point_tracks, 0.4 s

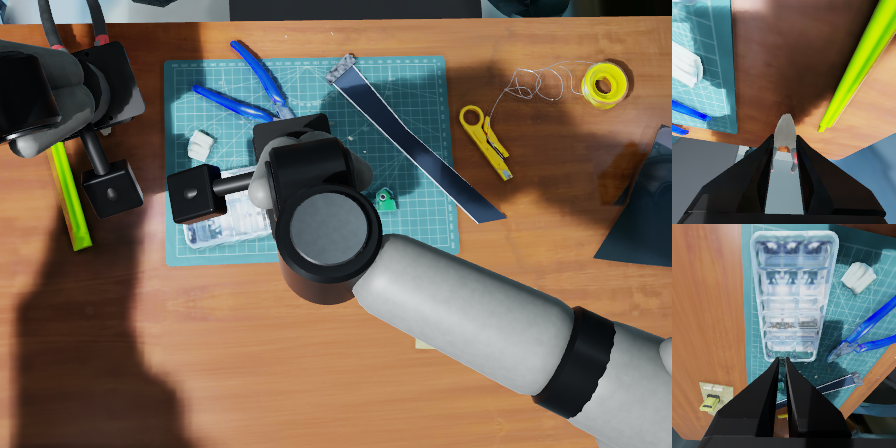R -36 -26 653, -7 16 98, -20 -97 14, 8. L -240 -125 668, -18 -14 97, -94 33 -12, 26. Camera 691, 8 -16 -98
0: (301.2, 167.2, 0.535)
1: (301.5, 211.2, 0.651)
2: (296.0, 183.6, 0.655)
10: (68.7, 91.9, 0.551)
11: (71.2, 105.6, 0.665)
12: (117.1, 91.4, 0.671)

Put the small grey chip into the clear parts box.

0: (297.4, 167.3, 0.541)
1: (296.9, 206.9, 0.658)
2: (292.9, 187.3, 0.661)
10: (72.1, 95.4, 0.559)
11: (86.9, 103.6, 0.675)
12: (106.5, 97.6, 0.677)
